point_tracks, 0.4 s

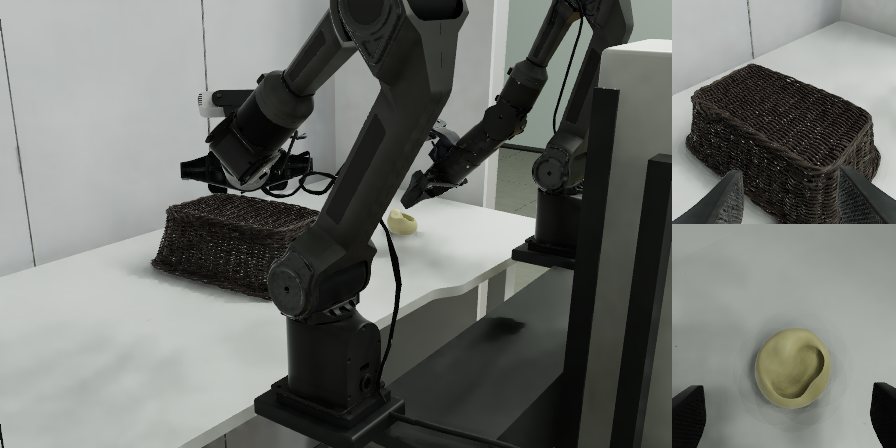R 157 -53 1393, -56 54 63, 61 -23 75, 86. L -119 -65 1012, -10 8 99, 99 -5 11, 48. Camera 470, 0 -95 -31
0: (464.1, 156.7, 1.318)
1: (405.3, 201.4, 1.354)
2: (435.5, 189.8, 1.433)
10: (246.8, 161.3, 0.893)
11: (273.4, 175.0, 1.016)
12: (222.3, 177.0, 1.009)

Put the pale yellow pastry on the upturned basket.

0: (459.8, 161.2, 1.327)
1: (401.8, 206.0, 1.362)
2: (432.2, 194.0, 1.442)
10: (246.7, 161.2, 0.894)
11: (273.2, 175.0, 1.016)
12: (222.4, 177.0, 1.009)
